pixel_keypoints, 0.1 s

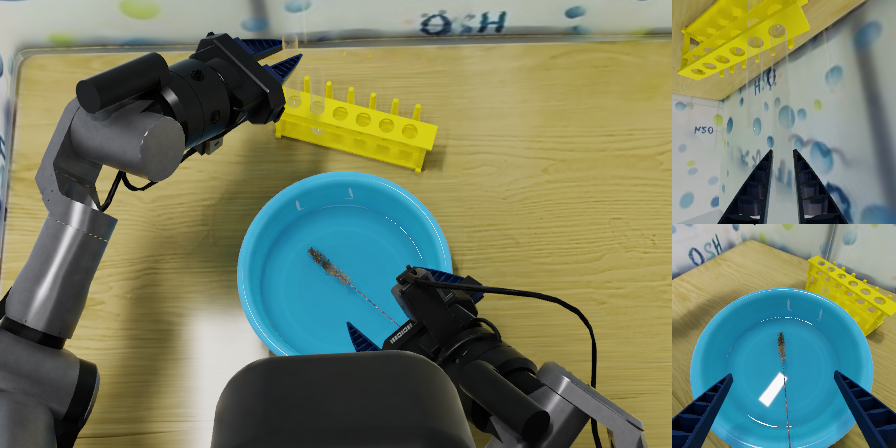R 62 93 1185, -51 -37 77, 76 -61 21, 100. L -58 -205 1199, 58 -39 71, -71 -68 20, 19. Camera 1295, 0 -32 -95

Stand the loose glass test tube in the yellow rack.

R612687500513667500590567500 L389308522447257520459273523
